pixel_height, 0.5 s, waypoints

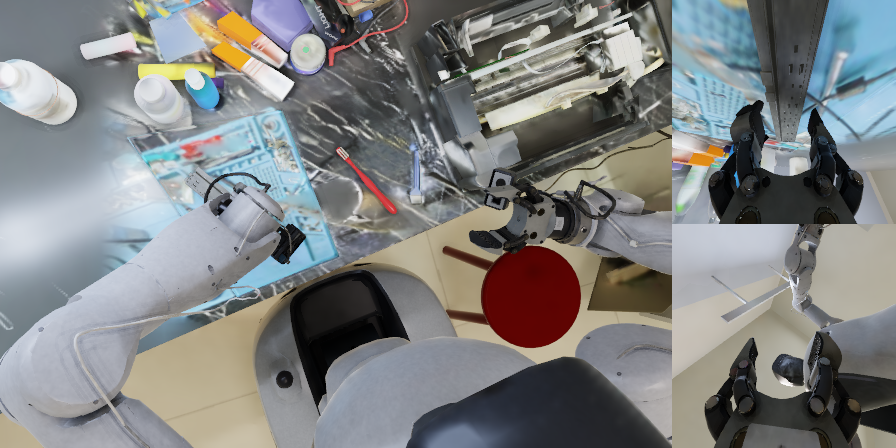R 302 779 9, -98 -20 4, -12 39 -91, 75. L -88 1022 23, -15 98 11, -63 0 -78, 57. Camera 1039, 10 99 0, 99 -10 0

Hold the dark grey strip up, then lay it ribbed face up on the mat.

R481217260500500500499 L234210018500500500443
